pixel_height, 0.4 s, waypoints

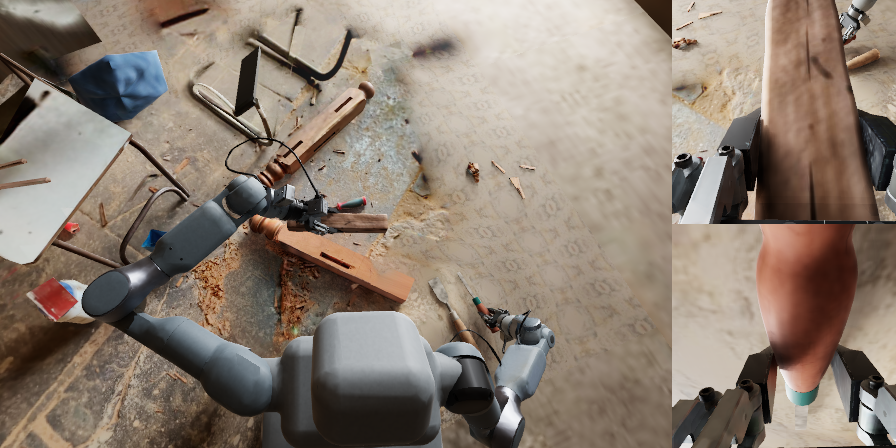R 591 1472 167, -19 90 39, -90 0 -43, 34. L 11 968 359, 79 61 -1, -1 0 -100, 49. Camera 1506, 0 94 35, 100 0 0

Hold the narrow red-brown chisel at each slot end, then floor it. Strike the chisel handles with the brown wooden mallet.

R482311019500501501466 L341223538500500500458
